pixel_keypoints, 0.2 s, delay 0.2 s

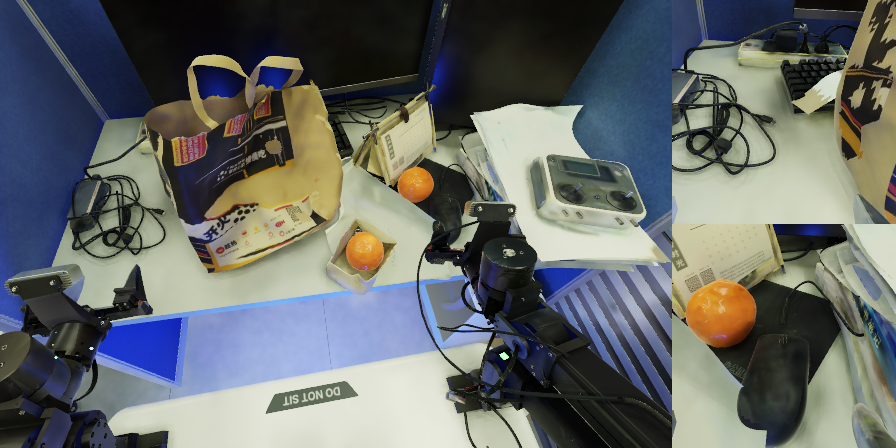R 239 10 604, 4 -57 82, 100 5 -1, 87. L -361 84 518, -13 -69 72, 99 -17 2, 87. Camera 617, 0 -55 -83

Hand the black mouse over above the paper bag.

R642558522596498531653507524
